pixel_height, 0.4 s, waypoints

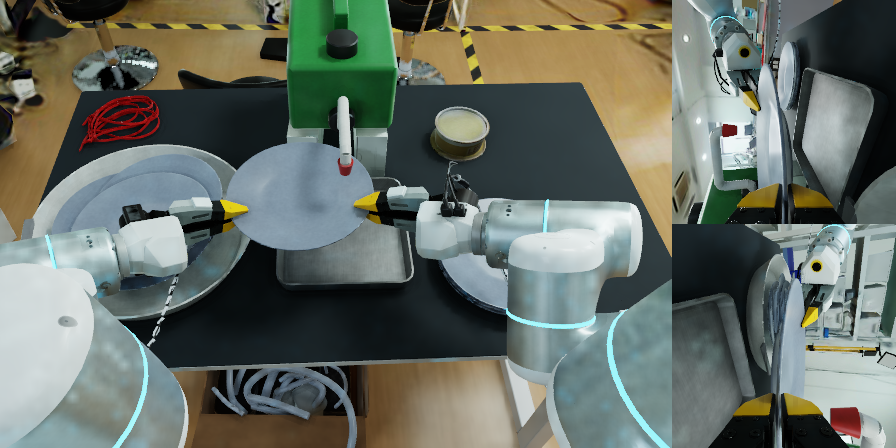R 50 702 605, -91 30 29, -28 -95 10, 3. L -147 708 597, 86 23 45, -20 97 -11, 3. Camera 845, 1 78 63, 100 -1 0

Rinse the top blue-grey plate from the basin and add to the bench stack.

R378209137500502498497 L258216134500502499497
